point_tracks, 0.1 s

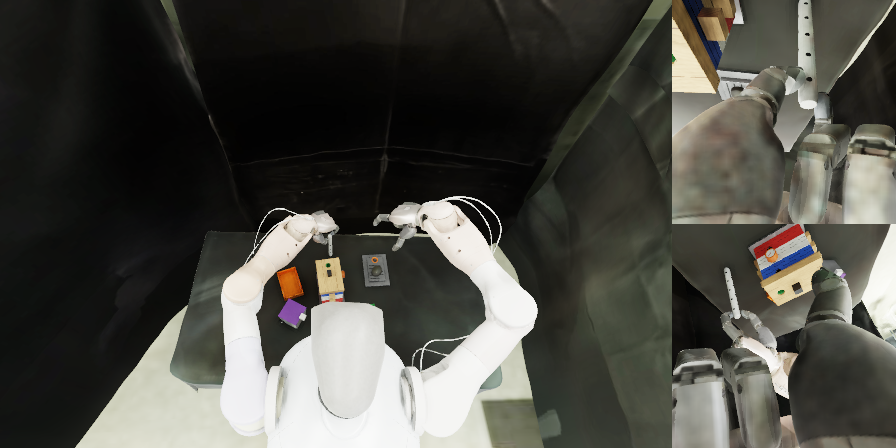R 186 41 1222, -26 59 76, 52 75 -41, 95, tips -62 -44 199, -62 -159 197, -22 -78 97, -3 -80 91, 16 -86 80. L -28 53 1413, 9 44 89, 58 -75 31, 19, tips -42 82 194, -40 109 193, -25 78 97, -3 80 93, 15 86 83. Camera 1352, -1 -56 -83
0: (403.5, 214.5, 1.131)
1: (380.0, 223.3, 1.246)
2: (399.4, 248.5, 1.199)
3: (-0.062, -0.044, 0.199)
4: (-0.062, -0.159, 0.197)
5: (-0.022, -0.078, 0.097)
6: (-0.003, -0.080, 0.091)
7: (0.016, -0.086, 0.080)
10: (325.6, 224.0, 1.306)
11: (332.0, 233.5, 1.419)
12: (326.3, 240.9, 1.407)
13: (-0.042, 0.082, 0.194)
14: (-0.040, 0.109, 0.193)
15: (-0.025, 0.078, 0.097)
16: (-0.003, 0.080, 0.093)
17: (0.015, 0.086, 0.083)

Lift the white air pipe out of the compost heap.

0: (403.6, 214.5, 1.131)
1: (380.0, 223.3, 1.246)
2: (399.4, 248.5, 1.199)
4: (-0.062, -0.160, 0.197)
10: (325.0, 223.4, 1.304)
11: (332.5, 231.5, 1.419)
12: (324.7, 241.7, 1.403)
13: (-0.044, 0.078, 0.195)
14: (-0.041, 0.113, 0.195)
